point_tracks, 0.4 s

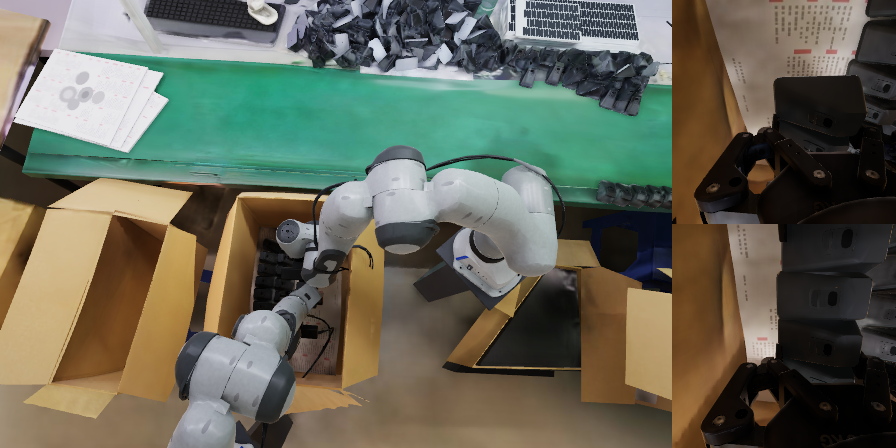R -88 131 1390, 12 33 94, -99 -3 14, 69. L -101 236 1350, 12 -7 99, -99 -4 12, 69. Camera 1198, 0 -26 -97
0: (304.5, 252.1, 1.277)
1: (323.5, 261.5, 1.383)
2: (298.9, 260.3, 1.396)
10: (299.2, 301.6, 1.231)
11: (294.0, 291.7, 1.355)
12: (319.2, 293.3, 1.345)

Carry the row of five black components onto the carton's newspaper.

0: (304.9, 256.8, 1.308)
1: (318.1, 265.2, 1.417)
2: (304.8, 264.7, 1.424)
10: (300.5, 300.8, 1.267)
11: (300.5, 290.5, 1.388)
12: (314.1, 291.3, 1.383)
